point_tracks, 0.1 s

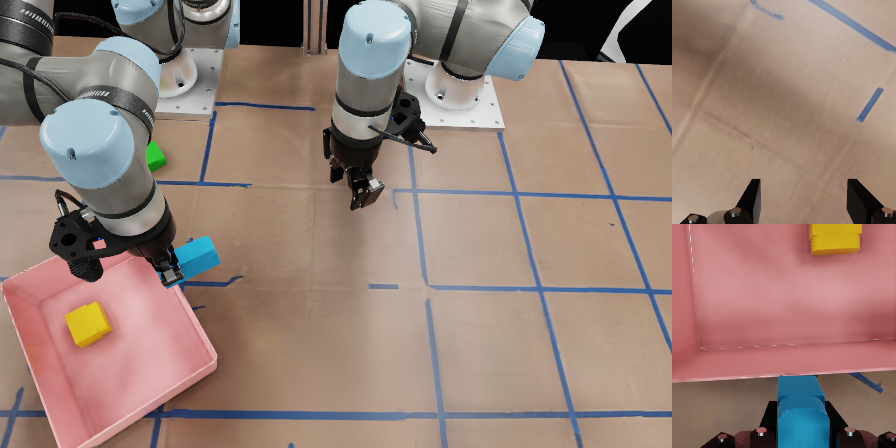R -261 69 683, -7 49 87, -53 -76 39, 31. L 18 -55 742, -8 50 86, 52 76 -39, 60. Camera 825, 7 -49 -87
0: (147.6, 231.4, 0.579)
1: (177.1, 280.8, 0.673)
2: (165.1, 255.2, 0.693)
10: (355.0, 145.9, 0.639)
11: (359.0, 209.3, 0.726)
12: (334.5, 175.3, 0.758)

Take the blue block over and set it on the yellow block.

0: (59.7, 261.0, 0.576)
1: (99.1, 297.6, 0.677)
2: (94.7, 287.4, 0.685)
10: (358.0, 142.5, 0.635)
11: (362.8, 205.9, 0.724)
12: (338.0, 171.9, 0.755)
